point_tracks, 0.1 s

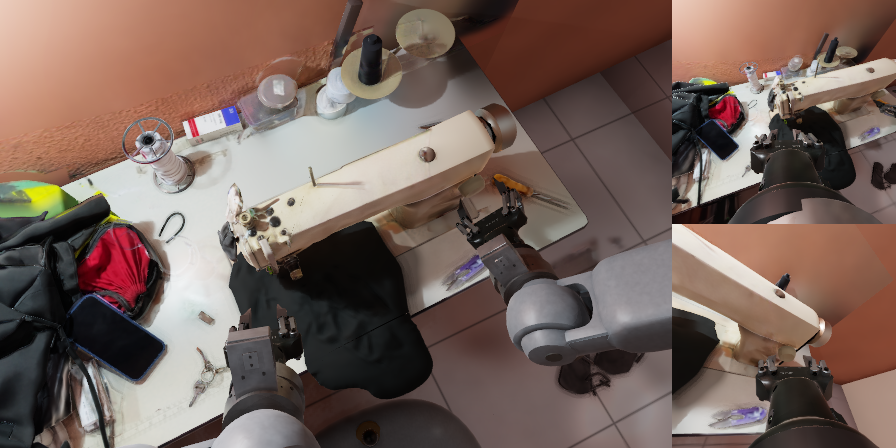R 245 -56 813, -4 -61 79, 76 -53 -37, 63. L -101 122 663, -14 -28 95, 98 -15 11, 38. Camera 878, 0 -32 -95
0: (499.9, 235.7, 0.719)
1: (457.4, 204.7, 0.829)
2: (499.4, 178.0, 0.798)
10: (263.9, 357.5, 0.549)
11: (284.4, 307.5, 0.666)
12: (243.4, 314.3, 0.660)

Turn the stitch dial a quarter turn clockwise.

0: (497.4, 233.0, 0.724)
1: (455.6, 202.5, 0.834)
2: (496.9, 176.0, 0.803)
10: (263.8, 357.4, 0.549)
11: (284.6, 307.2, 0.666)
12: (243.2, 314.0, 0.660)
